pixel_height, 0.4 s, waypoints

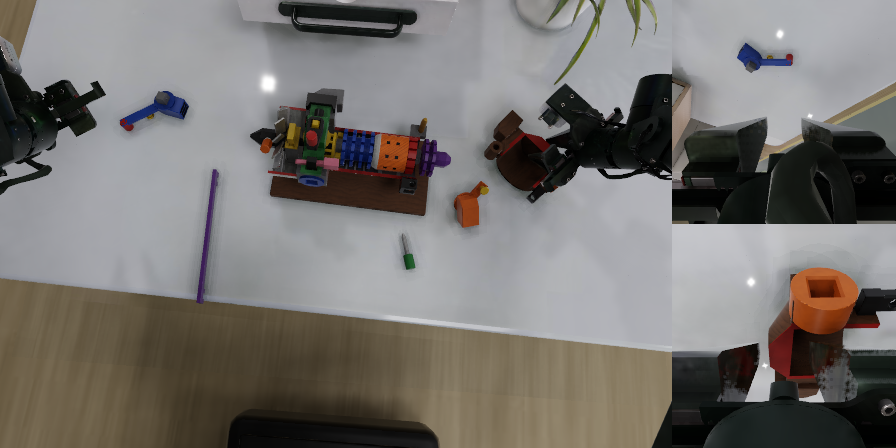R 340 729 306, -36 86 35, -74 -4 -67, 41. L -346 562 281, -10 83 55, -91 15 -39, 35. Camera 773, 0 97 24, 100 0 0

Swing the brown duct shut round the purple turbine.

R546148045501501498499 L066117211500500500501
